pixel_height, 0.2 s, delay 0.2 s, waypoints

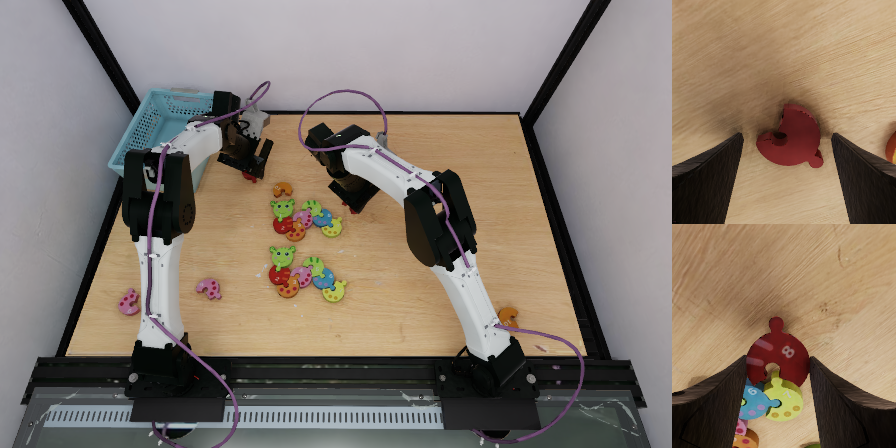R 47 800 529, 32 90 30, 67 1 -75, 49. L -230 830 654, 22 87 44, 89 0 -45, 73. Camera 849, 0 86 50, 100 0 0

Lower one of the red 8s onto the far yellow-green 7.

R351208037499499500488 L250169019501501500500
